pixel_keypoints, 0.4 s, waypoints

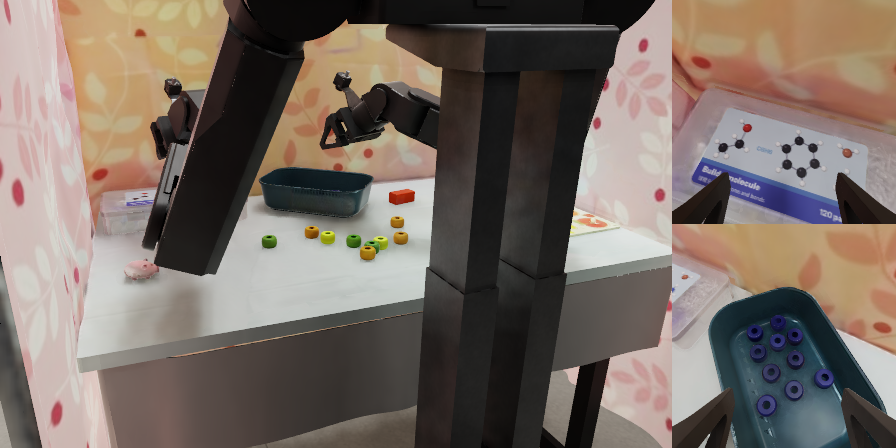R 0 -174 1161, -60 38 71, 67 -26 70, 69. L -317 -144 1098, -48 36 80, 79 -21 57, 66. Camera 391, 1 -94 -34

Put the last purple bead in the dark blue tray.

R541336499490385497520376501 L358346500363388502320397499
